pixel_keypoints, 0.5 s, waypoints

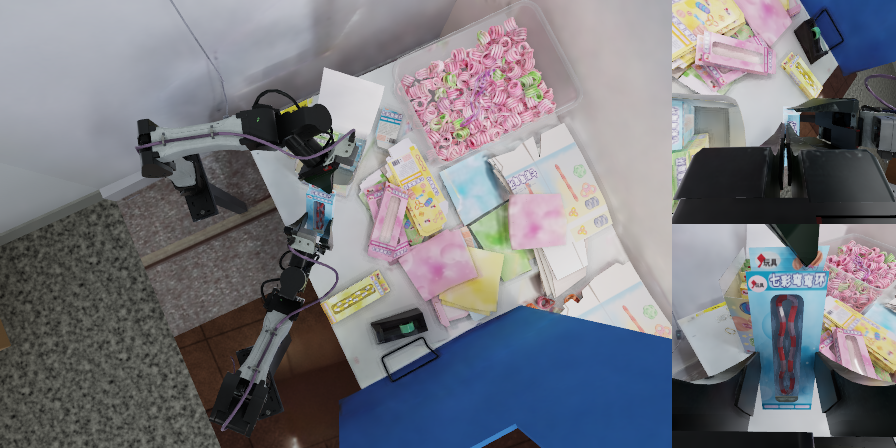R -45 -17 1088, 30 -94 14, 95 28 -13, 61. L -15 -86 1008, 63 60 49, -30 77 -56, 1. Camera 1284, 0 -7 -100

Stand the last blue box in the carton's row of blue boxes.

R469556501463482502503499498 L459396499492450501494444497
